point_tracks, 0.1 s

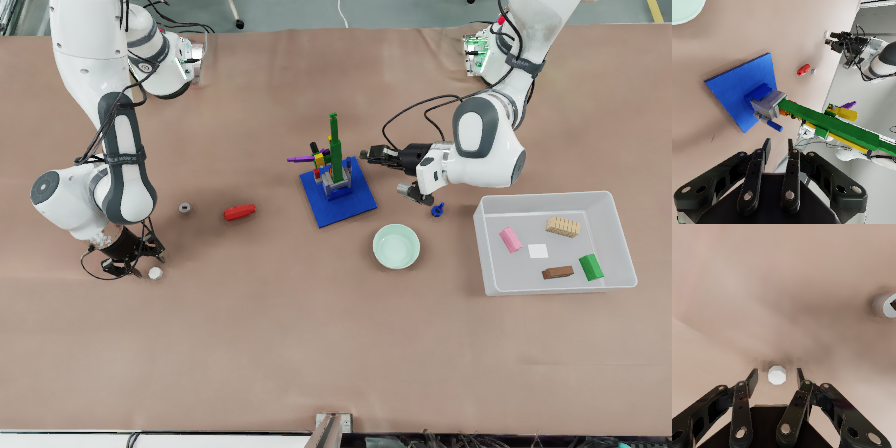R -482 111 1039, 18 52 83, 80 -57 18, 61. L 80 -166 978, -76 -17 63, -61 -14 -78, 28. Camera 1022, -4 -35 -94
0: (121.9, 244.7, 0.939)
1: (136.9, 275.9, 1.032)
2: (164.5, 257.7, 1.046)
10: (411.9, 159.3, 0.903)
11: (363.3, 153.4, 0.959)
12: (374.0, 158.8, 0.997)

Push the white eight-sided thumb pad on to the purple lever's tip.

0: (123.2, 247.6, 0.944)
1: (138.4, 279.1, 1.035)
2: (165.7, 260.8, 1.050)
10: (412.0, 159.2, 0.903)
11: (363.4, 153.3, 0.959)
12: (374.1, 158.7, 0.997)
